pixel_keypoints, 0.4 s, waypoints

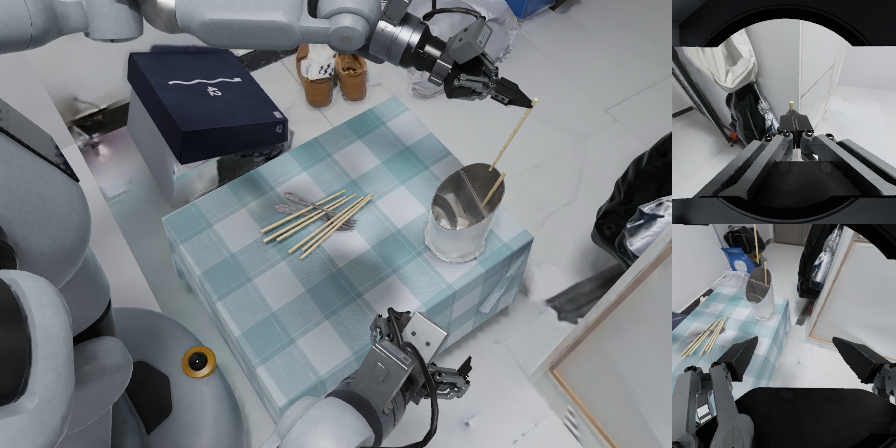R 141 152 822, 52 -22 83, 77 55 -34, 98. L 275 -174 862, 88 46 -4, -44 79 -42, 3. Camera 1042, 0 -51 -86

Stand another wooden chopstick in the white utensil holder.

L598353628662406629665393626
